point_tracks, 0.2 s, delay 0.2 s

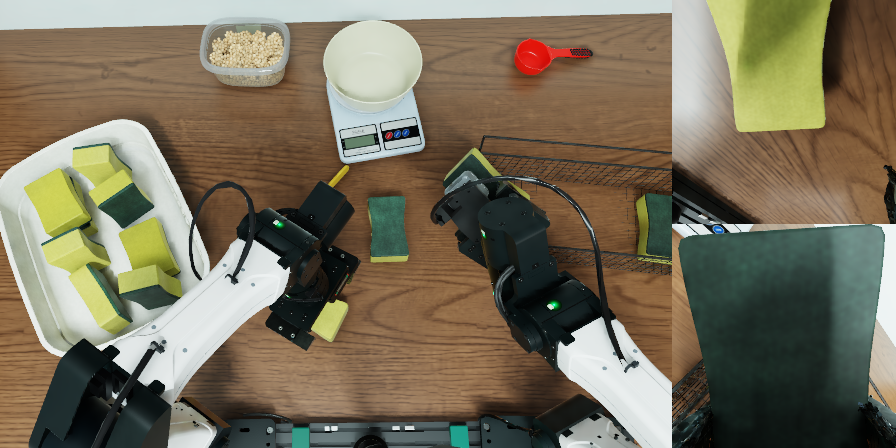R 216 -35 788, 5 -59 80, 57 -64 -51, 50. L -17 120 822, 23 43 87, 52 -81 26, 90. Camera 915, -4 -34 -94
0: (508.6, 253.5, 0.692)
1: (474.1, 215.0, 0.806)
2: (510.1, 181.4, 0.771)
10: (300.9, 278.1, 0.717)
11: (344.2, 274.8, 0.836)
12: (304.3, 339.4, 0.808)

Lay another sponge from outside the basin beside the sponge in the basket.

0: (593.8, 220.1, 0.666)
1: (543.8, 202.7, 0.787)
2: (592.6, 186.9, 0.772)
10: (303.6, 274.8, 0.718)
11: (341.3, 270.5, 0.841)
12: (305.4, 337.1, 0.808)
